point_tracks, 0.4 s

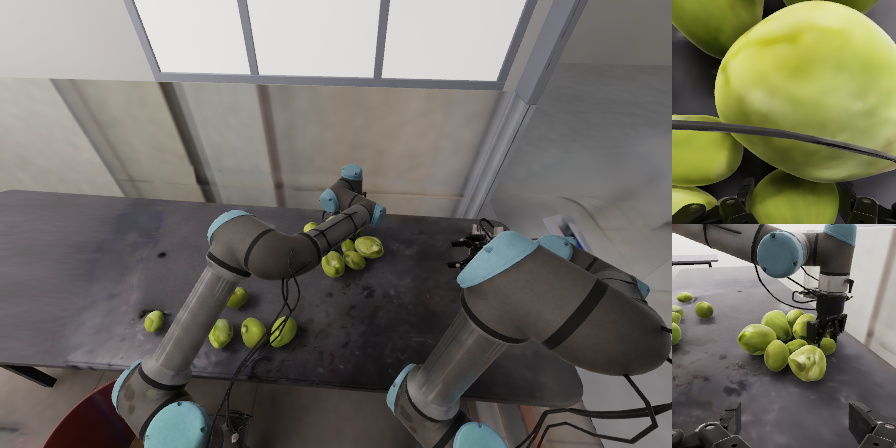R 368 97 971, -82 9 57, 38 -66 65, 87. L 68 39 1270, 4 72 70, -24 -67 70, 69. Camera 949, 1 -70 -71
0: (490.8, 252.9, 0.902)
1: (447.2, 266.5, 0.936)
2: (451.8, 242.4, 1.005)
10: (352.0, 212.2, 1.186)
11: (349.2, 226.2, 1.301)
12: (354.9, 240.7, 1.239)

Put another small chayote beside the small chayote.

0: (490.8, 252.9, 0.902)
1: (447.3, 266.5, 0.936)
2: (451.8, 242.4, 1.005)
10: (352.2, 204.1, 1.156)
11: (350.6, 222.4, 1.256)
12: (353.7, 230.3, 1.222)
